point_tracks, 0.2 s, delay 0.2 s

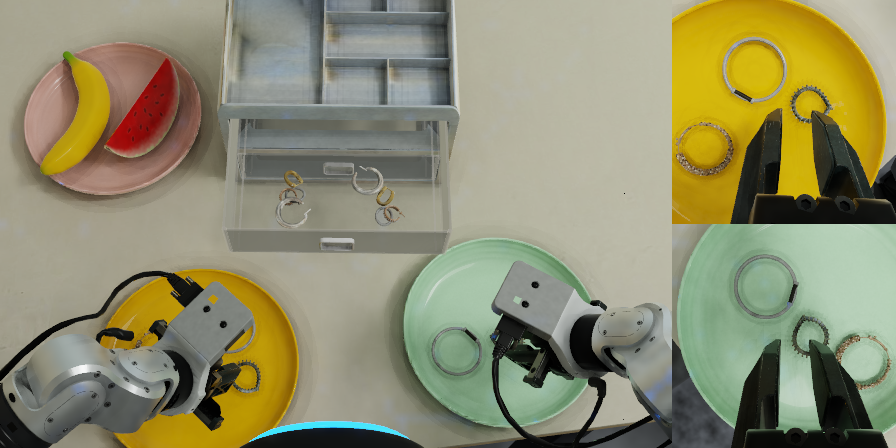R 174 115 851, -45 12 88, 49 -79 36, 19. L -107 134 845, 35 2 94, 73 61 -29, 20. Camera 874, 0 -41 -91
0: (605.6, 342.7, 0.745)
1: (507.5, 360.1, 0.844)
2: (524.2, 326.6, 0.858)
10: (157.0, 382.1, 0.733)
11: (239.1, 377.4, 0.840)
12: (210.3, 350.2, 0.851)

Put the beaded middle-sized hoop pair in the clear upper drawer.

0: (604.5, 349.9, 0.759)
1: (509.0, 366.8, 0.859)
2: (526.4, 332.9, 0.873)
10: (160.8, 390.4, 0.745)
11: (239.5, 383.9, 0.853)
12: (210.0, 357.9, 0.864)
